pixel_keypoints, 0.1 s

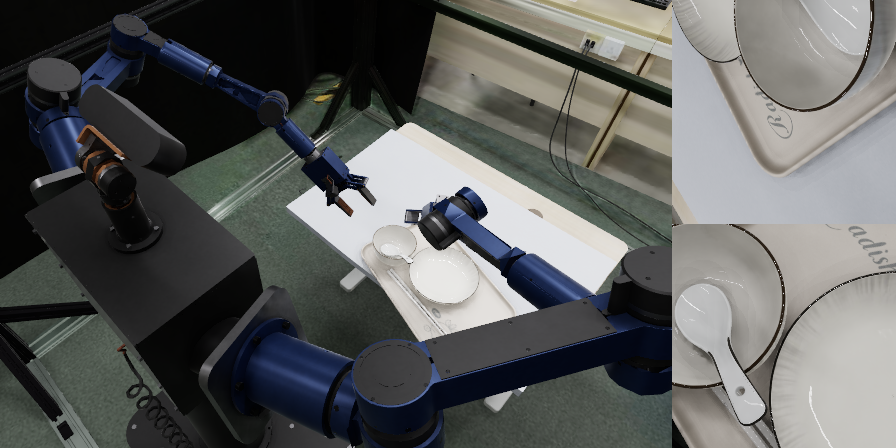R 222 0 1167, -3 10 99, 99 16 1, 74. L 68 -39 1247, 67 66 34, -66 32 68, 73. Camera 1104, 0 -64 -77

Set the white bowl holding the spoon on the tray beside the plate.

R612471468577477472620487472 L495428500513487502541466498
